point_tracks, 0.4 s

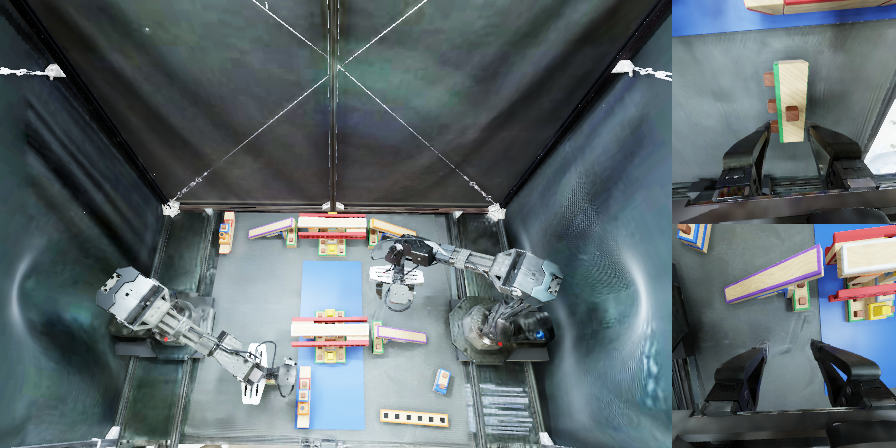R 166 220 1150, -5 78 62, -100 -9 3, 53. L -228 441 1114, -2 43 90, -4 90 -44, 43. Camera 1233, 1 -45 -89
0: (397.3, 268.9, 1.076)
1: (403.3, 298.3, 1.149)
2: (379.0, 296.0, 1.151)
10: (250.1, 371.9, 1.006)
11: (256.4, 387.1, 1.100)
12: (259.1, 364.0, 1.127)

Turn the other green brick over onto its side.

0: (388.3, 265.4, 1.073)
1: (392.3, 296.8, 1.143)
2: (368.2, 291.0, 1.150)
10: (252.8, 354.3, 0.989)
11: (257.0, 346.2, 1.107)
12: (257.3, 339.2, 1.108)
